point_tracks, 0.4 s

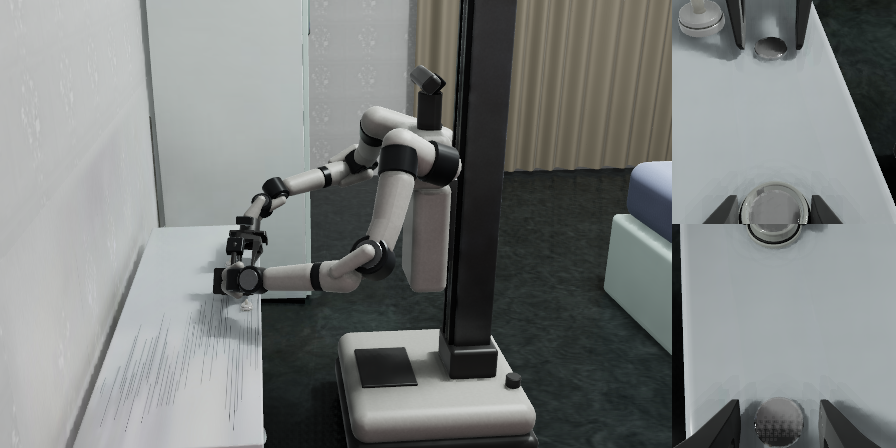R -246 112 2065, -4 88 -48, -100 -2 4, 31. L -249 152 1958, 5 11 99, 100 3 -5, 28. Base. Camera 826, 0 -94 -34
0: (250.1, 226.2, 2.122)
1: (255.2, 265.1, 2.064)
2: (236.6, 264.6, 2.066)
10: (231.5, 281.0, 1.839)
11: (249.2, 283.1, 1.956)
12: (230.8, 282.5, 1.959)
base: (0.000, 0.000, 0.000)

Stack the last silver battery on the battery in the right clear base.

0: (250.0, 226.6, 2.121)
1: (252.2, 265.5, 2.064)
2: (239.4, 265.2, 2.066)
10: (231.5, 281.0, 1.839)
11: (248.4, 283.0, 1.957)
12: (231.7, 282.5, 1.959)
